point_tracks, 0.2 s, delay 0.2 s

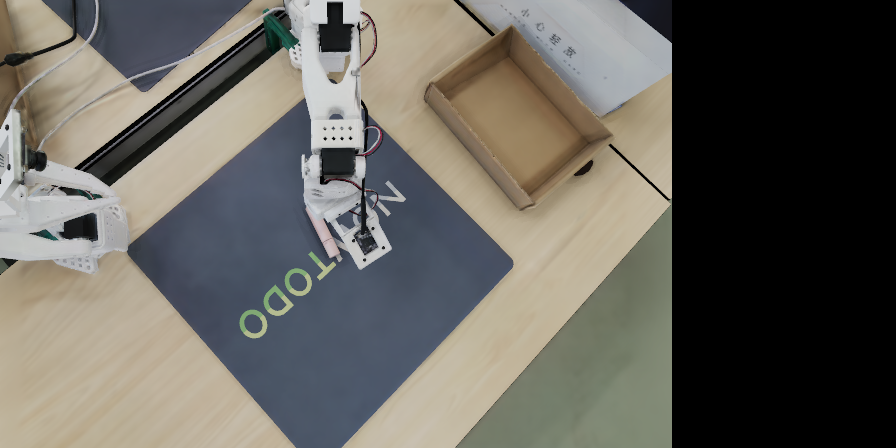R 4 -25 578, -3 24 97, -83 53 -15, 42. Camera 616, 5 -19 -98
0: (342.6, 174.9, 0.462)
1: (357.6, 194.0, 0.583)
2: (320.1, 217.6, 0.574)

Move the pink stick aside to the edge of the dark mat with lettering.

0: (334.1, 183.0, 0.462)
1: (351.1, 200.6, 0.583)
2: (312.8, 223.0, 0.574)
